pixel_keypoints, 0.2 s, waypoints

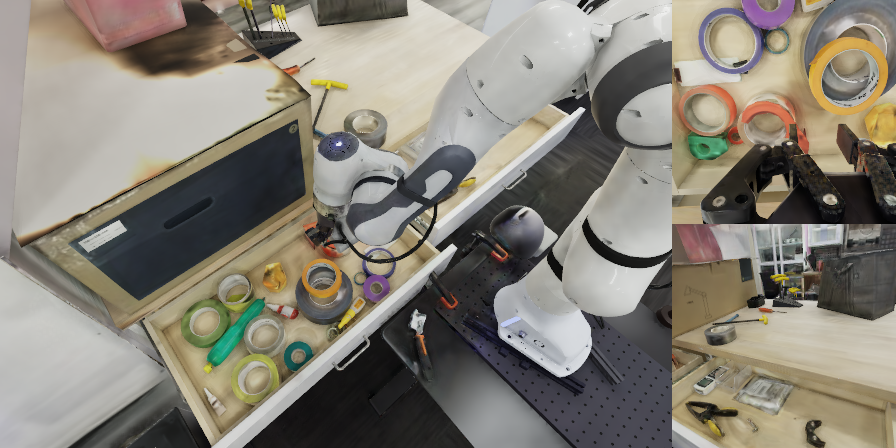R -12 36 911, -4 50 87, -80 51 -33, 44. Camera 800, 0 -54 -84

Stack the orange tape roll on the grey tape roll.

R483508498495531499473555496
